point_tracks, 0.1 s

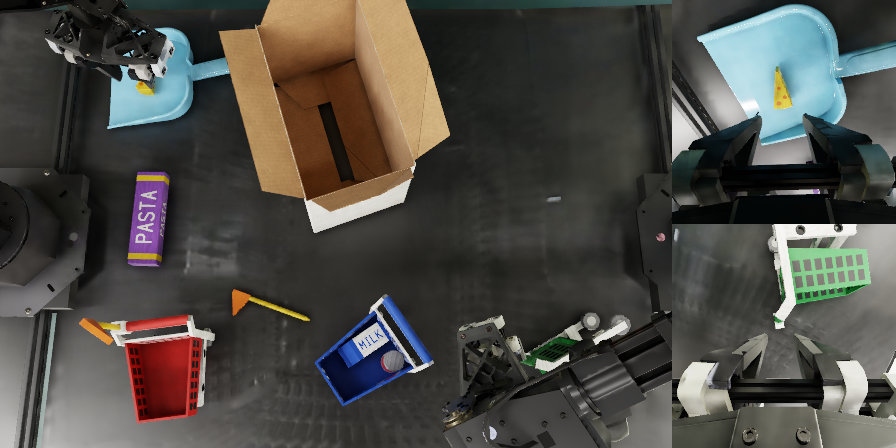R 210 173 684, 45 -7 89, 33 94 -9, 28. L -286 -212 822, 3 24 97, 97 24 -10, 42. Camera 802, -3 -24 -97
0: (494.8, 408.0, 0.577)
1: (508.7, 352.2, 0.686)
2: (523.3, 391.5, 0.682)
10: (95.6, 24.2, 0.706)
11: (153.3, 78.2, 0.819)
12: (111.9, 68.5, 0.825)

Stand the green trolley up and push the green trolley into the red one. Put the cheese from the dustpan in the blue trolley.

0: (497.5, 403.2, 0.588)
1: (510.4, 348.6, 0.697)
2: (525.1, 388.2, 0.693)
10: (101.8, 32.3, 0.722)
11: (158.1, 83.8, 0.835)
12: (116.8, 74.2, 0.841)
